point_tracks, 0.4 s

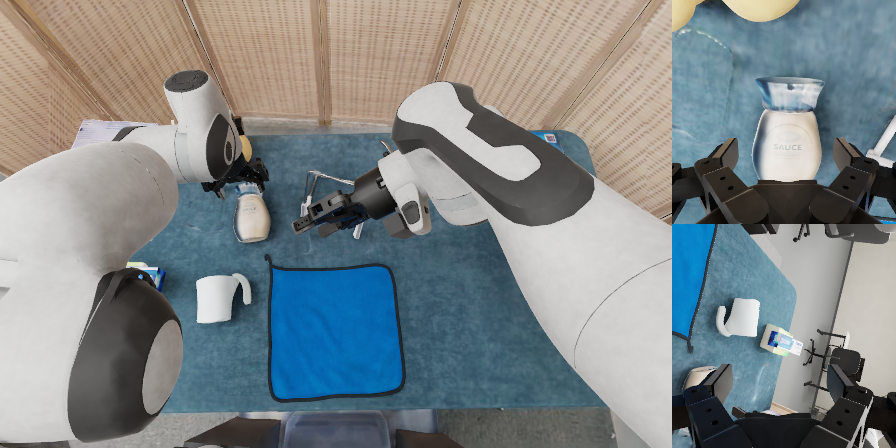R -42 9 615, -83 44 35, -43 -9 -90, 80. L -225 -77 864, 4 46 89, 98 -18 5, 84. Camera 866, -2 -36 -93
0: (372.2, 196.6, 0.573)
1: (324.9, 231.6, 0.660)
2: (296.0, 227.1, 0.570)
10: (226.5, 160.7, 0.758)
11: (263.6, 187.9, 0.867)
12: (220.1, 195.7, 0.861)

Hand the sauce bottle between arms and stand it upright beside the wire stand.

0: (372.2, 196.7, 0.573)
1: (324.9, 231.6, 0.660)
2: (295.9, 227.1, 0.570)
10: (231.4, 159.7, 0.775)
11: (267.2, 186.3, 0.884)
12: (224.4, 192.9, 0.880)
